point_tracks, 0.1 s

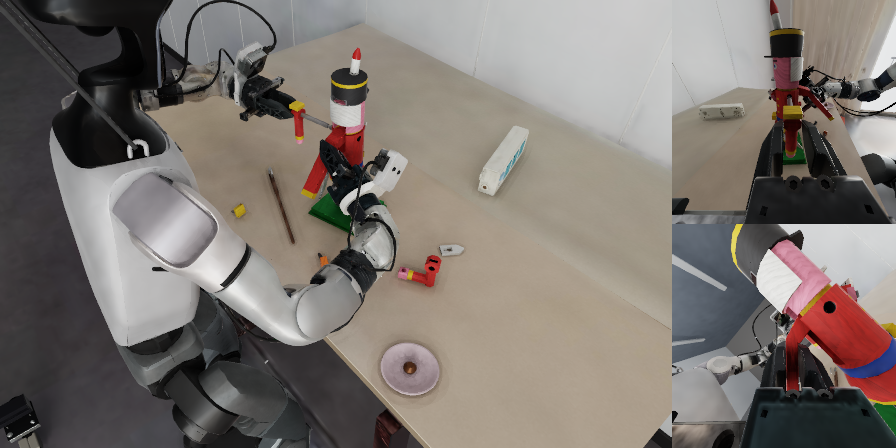R -15 -120 795, -48 -81 35, 44 12 89, 11. L -74 -195 866, 80 42 -42, -60 58 -56, 19. Camera 624, 0 -73 -69
0: (364.7, 208.3, 0.753)
1: (322.2, 145.3, 0.781)
2: (331.2, 150.3, 0.809)
10: (242.1, 89.3, 0.917)
11: (285.2, 115.8, 0.855)
12: (299.9, 105.5, 0.877)

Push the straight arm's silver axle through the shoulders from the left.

0: (364.8, 208.4, 0.753)
1: (324.0, 146.2, 0.786)
2: (329.8, 149.4, 0.804)
10: (243.4, 90.1, 0.916)
11: (288.9, 115.0, 0.857)
12: (299.0, 108.0, 0.872)
